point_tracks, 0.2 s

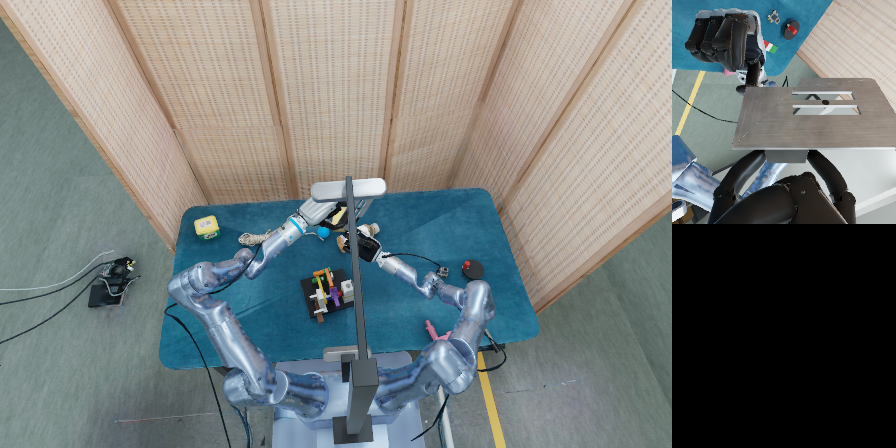R 45 30 1218, -28 -60 -75, -58 -52 63, 24, tips -30 99 110, -51 118 133, -52 87 95, -55 85 65, -70 83 53. L 31 -16 1136, 83 45 34, 52 -83 -18, 34, tips 22 99 117, 45 122 139, 38 76 82, 48 74 63, 62 70 51. Camera 1406, -1 -54 -84
0: (359.2, 254.4, 1.308)
1: (354.6, 237.4, 1.204)
2: (346.1, 229.9, 1.232)
3: (-0.030, 0.099, 0.110)
4: (-0.051, 0.118, 0.133)
5: (-0.052, 0.087, 0.095)
6: (-0.055, 0.085, 0.065)
7: (-0.070, 0.083, 0.053)
10: (311.7, 199.4, 1.096)
11: (351.3, 210.8, 1.131)
12: (341.7, 226.0, 1.141)
13: (0.022, 0.099, 0.117)
14: (0.045, 0.122, 0.139)
15: (0.038, 0.076, 0.082)
16: (0.048, 0.074, 0.063)
17: (0.062, 0.070, 0.051)

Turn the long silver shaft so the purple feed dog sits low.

0: (359.2, 254.3, 1.308)
1: (354.4, 237.2, 1.205)
2: (346.3, 230.0, 1.232)
3: (-0.030, 0.099, 0.109)
4: (-0.051, 0.117, 0.133)
10: (312.0, 198.9, 1.095)
11: (348.7, 215.1, 1.133)
12: (345.1, 220.8, 1.136)
13: (0.022, 0.099, 0.118)
